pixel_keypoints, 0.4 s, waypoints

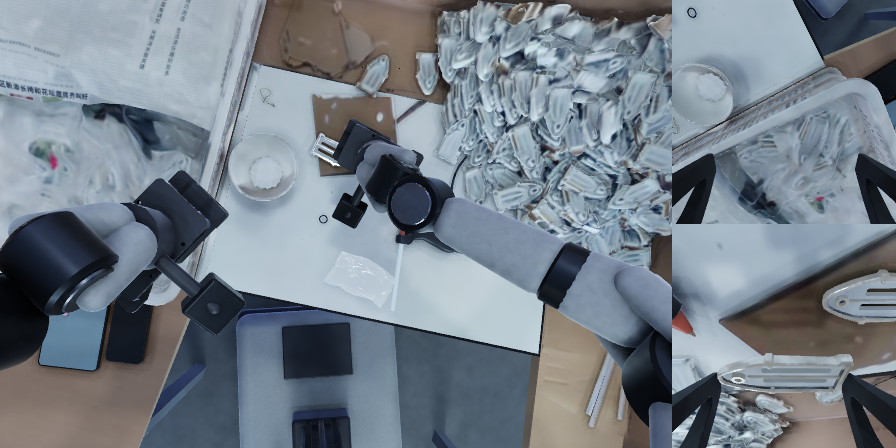R 71 -119 725, 13 -28 95, -89 -46 -1, 77. L -180 21 497, -4 8 100, -68 72 -9, 89. Camera 769, 6 -10 -99

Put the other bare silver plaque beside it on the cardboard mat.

R534386554562401544523358548 L297520500308579500375478500
